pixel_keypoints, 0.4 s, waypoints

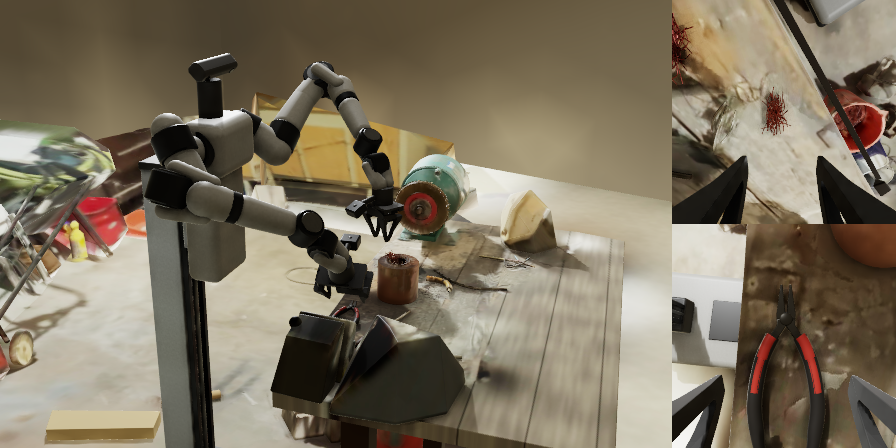R 24 164 1764, 13 62 77, 97 9 -24, 78. L 121 30 2047, 0 94 33, -61 -27 74, 43. Camera 819, 0 -94 -34

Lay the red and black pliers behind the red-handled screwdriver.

R504573507491614506529621507 L547452500537511502554523499
